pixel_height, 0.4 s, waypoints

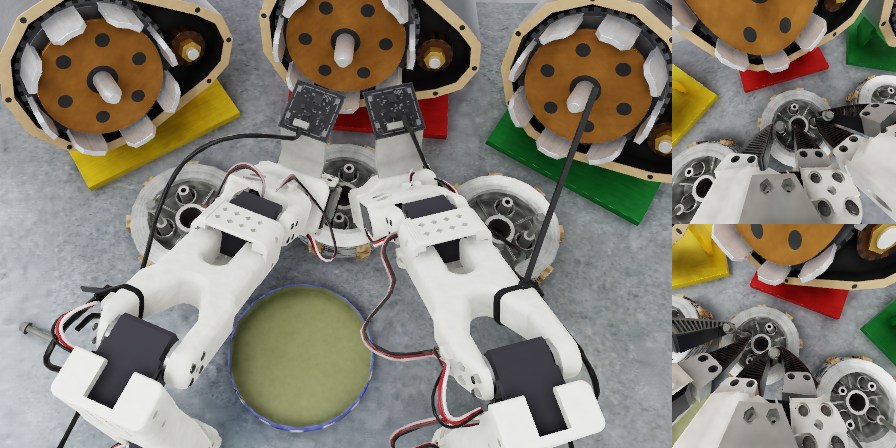R 54 521 279, -14 81 57, 97 -1 25, 5. L -6 514 281, 25 76 60, 92 0 -38, 20. Camera 567, 1 91 42, 100 -1 0

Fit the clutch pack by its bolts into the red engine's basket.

R387186048500500500496 L322182048500502500480
